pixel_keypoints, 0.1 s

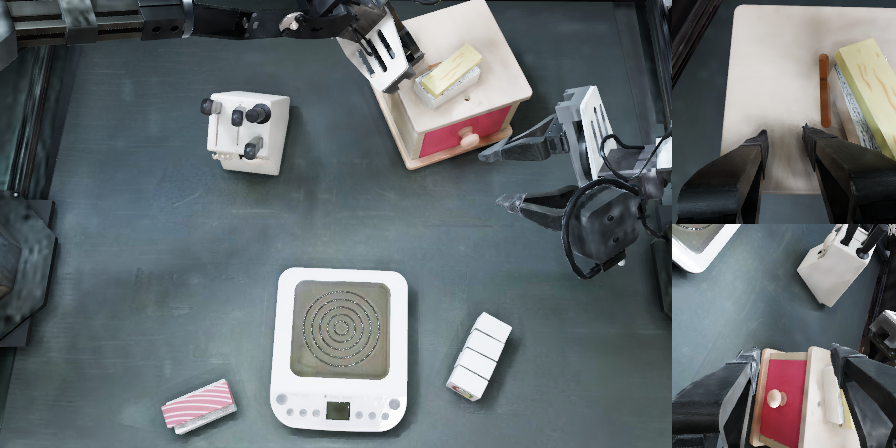R 162 -46 640, -78 5 62, -39 -82 -42, 45. L 89 -212 771, 64 -4 76, 42 85 -31, 23. Camera 777, -1 -34 -94

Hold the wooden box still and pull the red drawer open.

R780396490669452505645383502 L510208511579256512565220510
